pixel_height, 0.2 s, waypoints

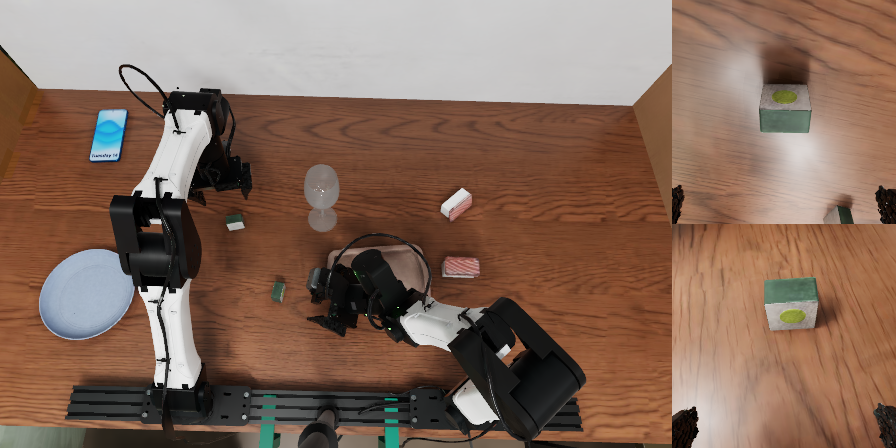R -28 862 204, -78 61 17, 23 2 97, 79. L -226 805 406, 1 98 -18, 98 2 18, 80. Camera 919, 1 92 40, 100 -1 0

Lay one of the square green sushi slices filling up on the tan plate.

R311295064503499503499 L226199104501498498499
